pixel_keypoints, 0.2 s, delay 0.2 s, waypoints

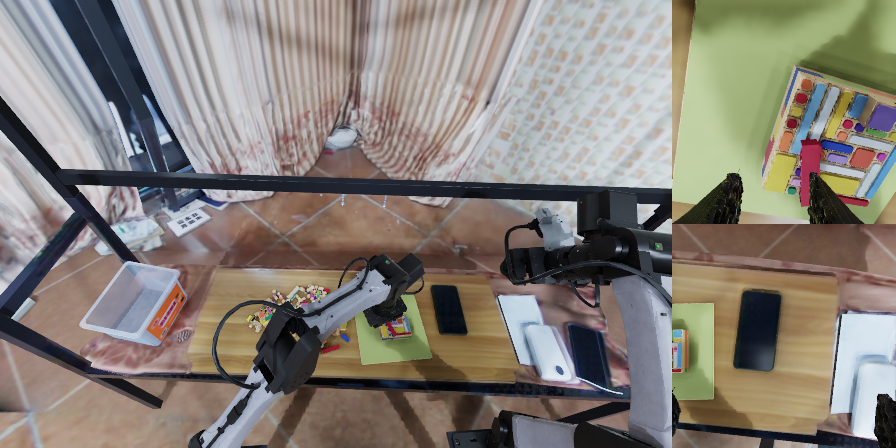R 395 92 618, -4 22 98, 100 -3 4, 94. L 123 257 804, 6 62 78, 93 -33 19, 34. Camera 843, 1 -67 -74

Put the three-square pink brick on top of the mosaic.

R736558500 L519593499529619497507626501
